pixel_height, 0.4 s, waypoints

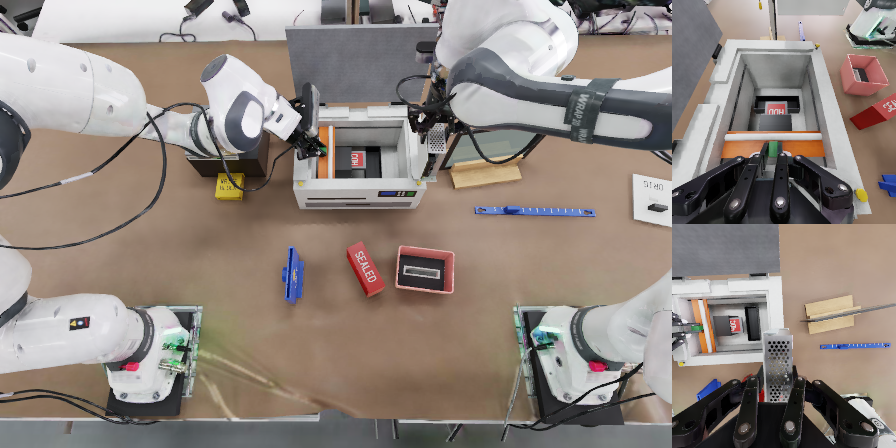R 198 643 412, 3 100 -5, 100 -3 -6, 41. L -61 806 483, 53 85 0, 0 0 -100, 14. Camera 938, -2 95 32, 100 2 0

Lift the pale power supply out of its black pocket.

R469184210503498504460 L321151132500500500486
